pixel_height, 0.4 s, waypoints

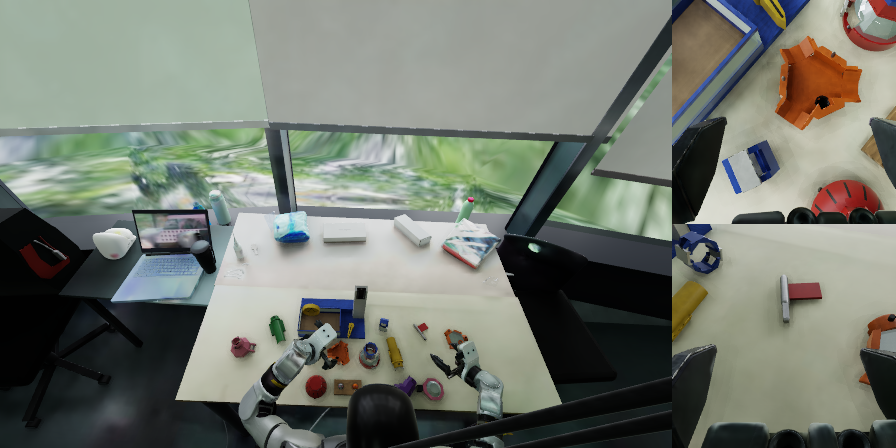R 346 968 380, -46 45 77, 88 11 46, 82. L -24 932 370, 44 82 38, 62 3 -79, 82. Camera 1016, 0 71 70, 100 0 0

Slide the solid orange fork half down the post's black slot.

L336353059491508507500
